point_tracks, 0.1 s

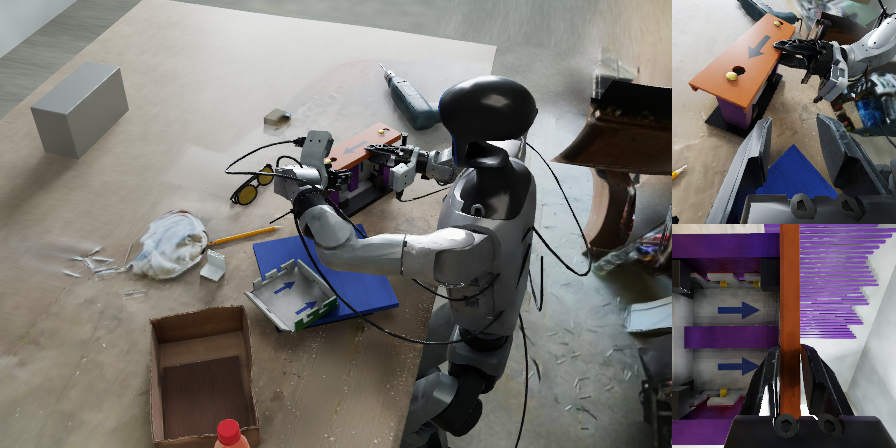R 72 -154 1547, -96 -20 20, 1 -76 -65, 16. L 8 -94 1417, 52 -11 84, 85 11 -51, 37. Camera 1047, 0 -75 -66
0: (423.4, 162.7, 1.523)
1: (368.7, 159.6, 1.559)
2: (369.4, 146.1, 1.535)
10: (306.5, 180.0, 1.315)
11: (352.5, 177.7, 1.402)
12: (328.2, 175.5, 1.431)

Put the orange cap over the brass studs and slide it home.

0: (423.5, 162.5, 1.522)
1: (368.9, 156.6, 1.554)
2: (369.3, 149.1, 1.541)
10: (306.4, 180.1, 1.315)
11: (352.4, 177.8, 1.402)
12: (328.3, 175.6, 1.431)
